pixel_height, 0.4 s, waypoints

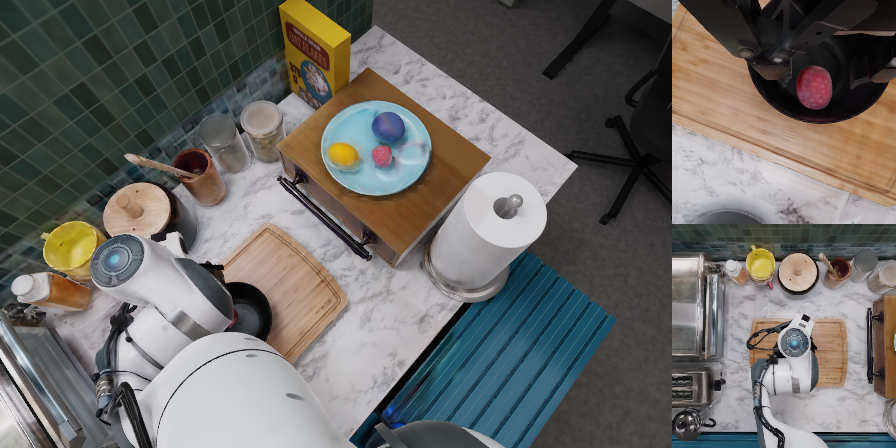R -258 831 123, 2 100 0, -41 1 -91, 59. Camera 943, 0 93 35, 100 0 0

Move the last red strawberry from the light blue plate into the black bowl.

R241270209500515502526
